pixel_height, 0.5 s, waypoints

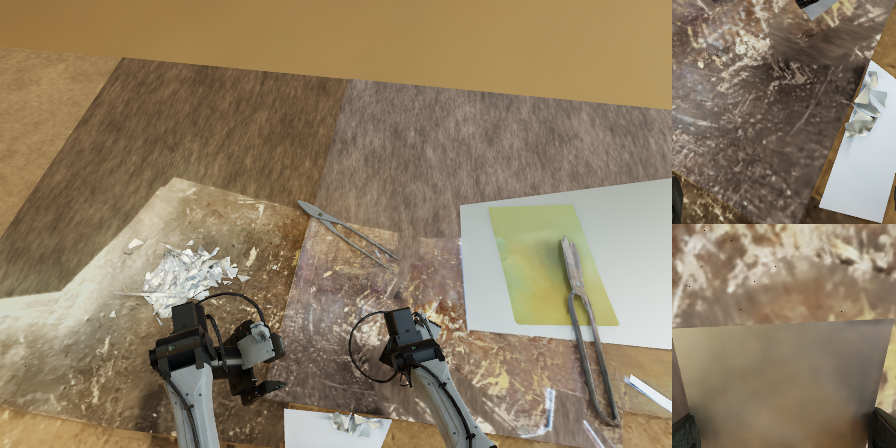R 172 1023 289, 14 95 27, 86 1 -50, 73. L -125 863 242, 67 71 23, 33 -1 -94, 95. Camera 1099, 0 84 55, 100 0 0

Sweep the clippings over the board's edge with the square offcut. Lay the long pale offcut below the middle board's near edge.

R412356072495502503482 L276371212498507507501
